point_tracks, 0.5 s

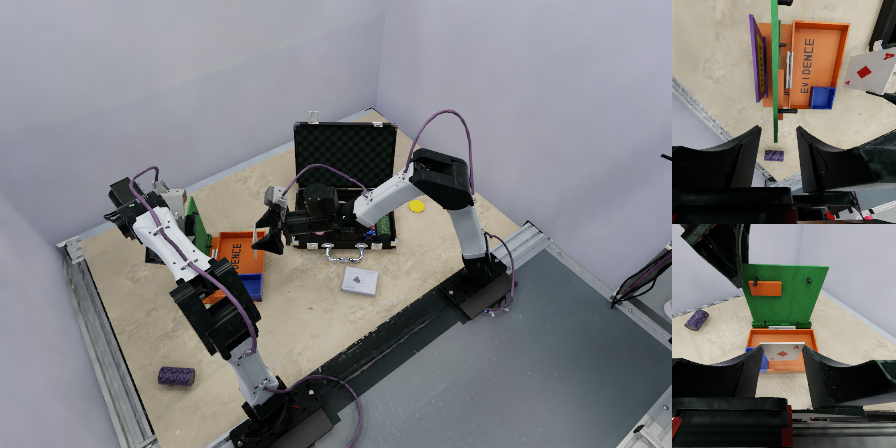R -197 28 1029, -99 10 8, -3 -81 59, 62. L -357 78 947, -2 20 98, 100 -6 3, 54. Camera 980, 1 -62 -78
0: (304.4, 230.5, 1.020)
1: (255.9, 249.0, 1.005)
2: (258.6, 222.0, 1.053)
10: (160.6, 250.8, 0.829)
11: (197.4, 256.9, 0.948)
12: (165.1, 258.8, 0.946)

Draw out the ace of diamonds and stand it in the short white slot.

0: (277.7, 230.6, 1.019)
1: (229.5, 246.8, 1.010)
2: (232.3, 225.7, 1.049)
10: (154.7, 248.1, 0.801)
11: (193.0, 254.5, 0.920)
12: (159.3, 255.9, 0.917)
